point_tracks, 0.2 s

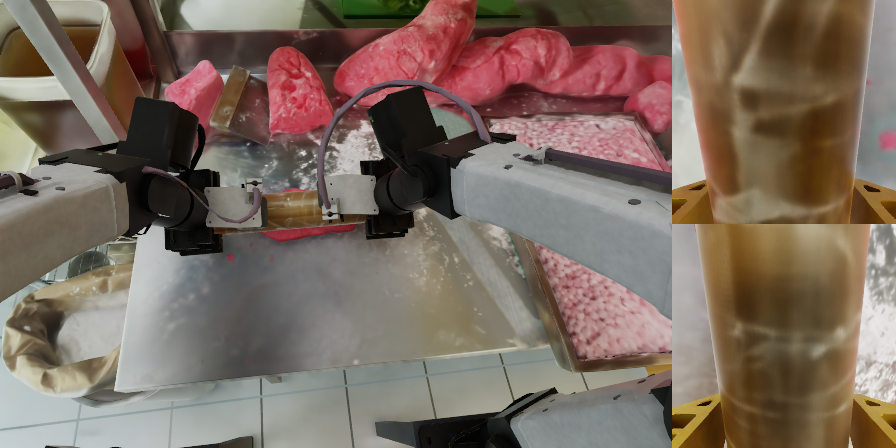R 55 -32 584, -25 9 96, -8 -99 7, 58. L -187 -11 567, 6 10 99, 8 99 -10, 58. Camera 561, 5 -46 -89
0: (403.6, 190.4, 0.469)
1: (373.4, 228.2, 0.582)
2: (369.0, 179.3, 0.587)
10: (175.5, 205.4, 0.448)
11: (214.9, 242.3, 0.563)
12: (212.4, 191.7, 0.571)

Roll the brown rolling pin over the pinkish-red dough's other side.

0: (406.5, 189.1, 0.460)
1: (375.0, 223.0, 0.571)
2: (372.6, 199.4, 0.578)
10: (169.3, 202.1, 0.433)
11: (211.2, 233.8, 0.547)
12: (210.6, 208.9, 0.554)
